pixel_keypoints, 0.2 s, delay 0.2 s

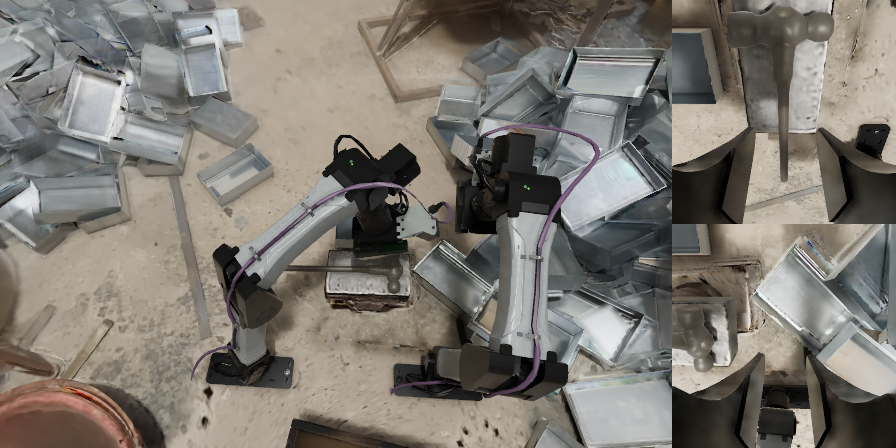R 271 6 743, 3 5 100, 100 5 -3, 34. L 72 49 753, 33 52 79, -6 85 -53, 50. Camera 919, 0 -53 -85

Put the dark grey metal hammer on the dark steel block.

done
